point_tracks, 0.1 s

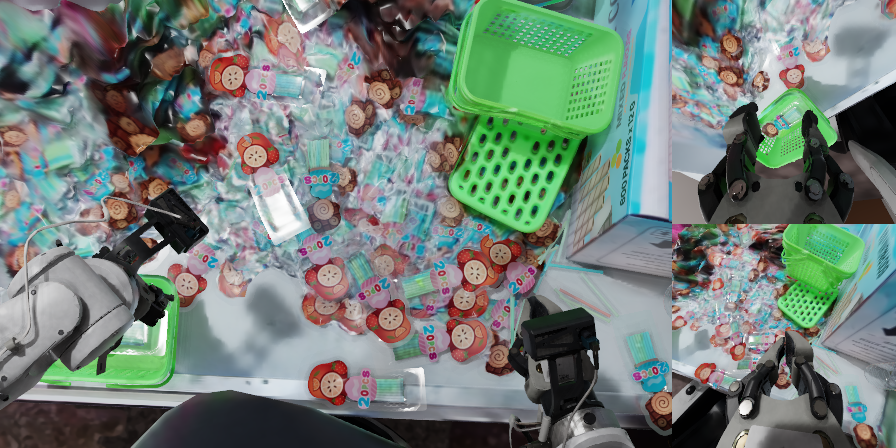R 226 95 938, -21 -78 59, 97 -22 5, 0. L -237 71 1001, 6 -4 100, 68 73 -1, 54. Camera 1129, 0 -21 -98
0: (568.5, 398.6, 0.867)
1: (521.1, 307.1, 0.937)
2: (537.6, 303.1, 0.938)
10: (113.5, 292.7, 0.881)
11: (165.8, 302.8, 1.000)
12: (125.6, 259.3, 1.001)

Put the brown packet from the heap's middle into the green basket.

0: (568.5, 398.7, 0.867)
1: (521.2, 307.1, 0.937)
2: (537.6, 303.2, 0.938)
10: (152.1, 284.5, 0.887)
11: (200.7, 282.1, 1.008)
12: (147.6, 253.7, 1.005)
